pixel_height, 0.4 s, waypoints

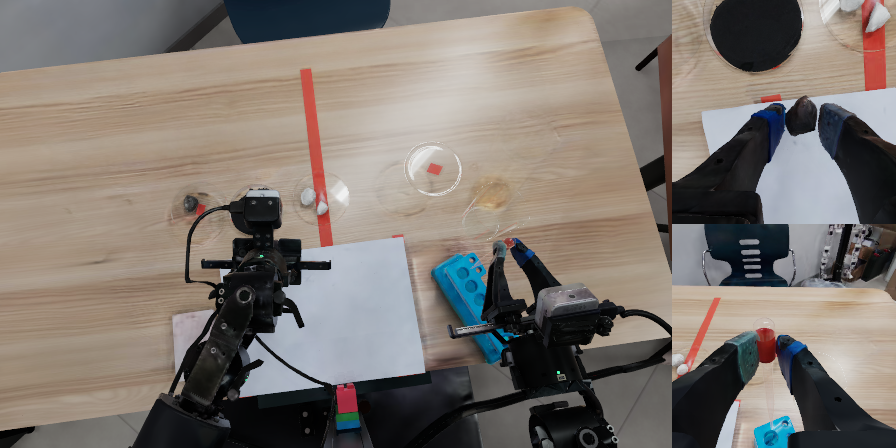R 188 502 103, -15 18 97, 99 0 15, 10. L -87 677 134, 0 89 46, 100 1 0, 22. Camera 748, 0 97 24, 100 0 0

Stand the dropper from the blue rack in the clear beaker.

R564186249500521522490 L229230069500486499478
